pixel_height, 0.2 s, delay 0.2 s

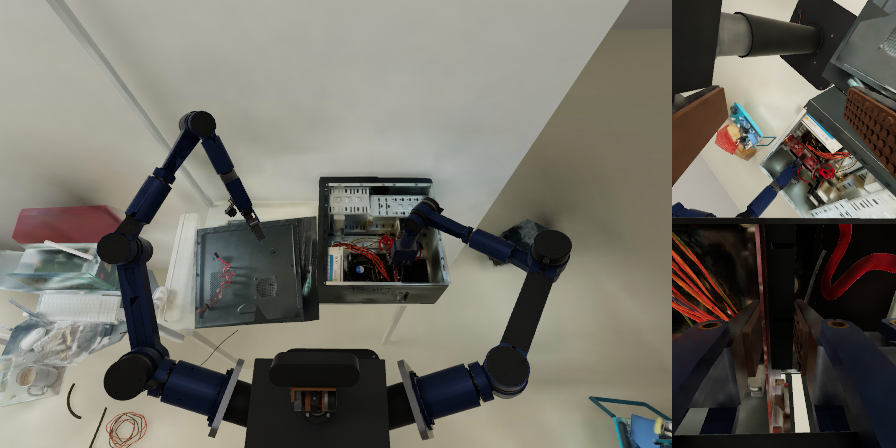R 226 1256 542, -1 100 0, 100 1 0, 17. L -230 882 482, 32 80 -51, -41 60 69, 74. Camera 1366, -1 86 50, 100 1 0

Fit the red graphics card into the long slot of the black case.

R398267106500500500483 L259235480500500500501
